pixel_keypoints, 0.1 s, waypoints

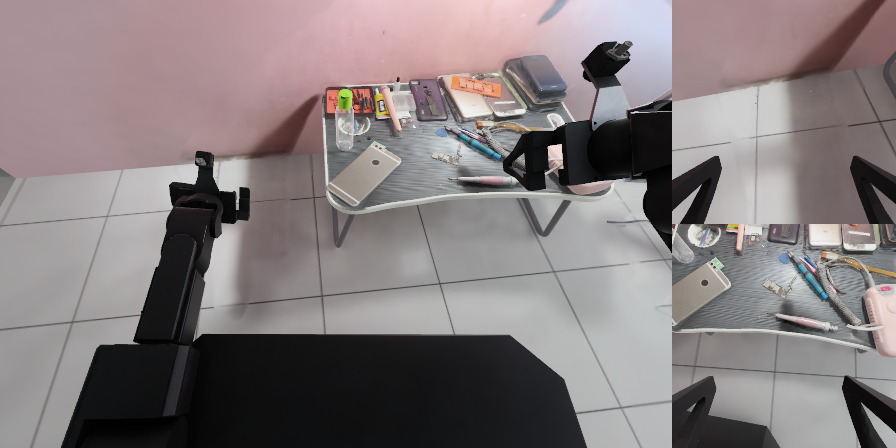R 284 -87 406, -9 -8 99, 98 -16 8, 99. L -254 -71 647, -11 -43 90, 99 6 15, 100. Base. Camera 503, -1 -50 -87

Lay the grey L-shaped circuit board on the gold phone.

R805379502668413500745397502 L368484500410455499357448501 B518508500
